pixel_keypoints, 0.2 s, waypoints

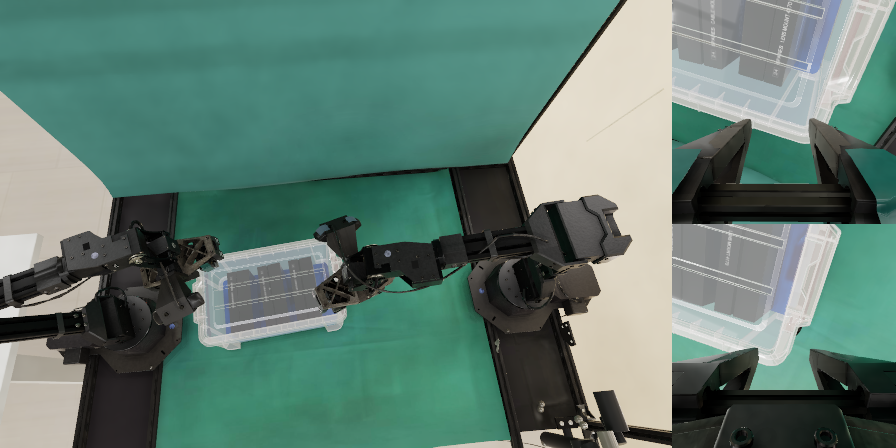R 18 148 784, -20 41 89, 89 -31 34, 41. L -273 96 804, 22 31 93, -90 44 7, 41. Camera 985, -1 -39 -92

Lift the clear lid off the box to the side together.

R510589493493617505519607489 L336544517348573511373564519
